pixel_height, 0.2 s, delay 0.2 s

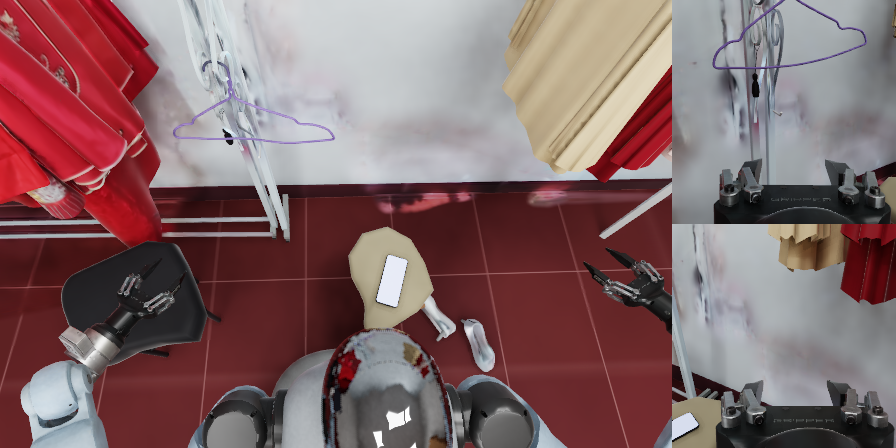R 587 816 266, -47 35 81, 87 0 50, 66. L -372 829 248, 43 28 86, 89 0 -45, 66. Camera 1631, 0 92 39, 100 0 0

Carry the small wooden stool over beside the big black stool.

R574264771492497495499 L193269759501510500499
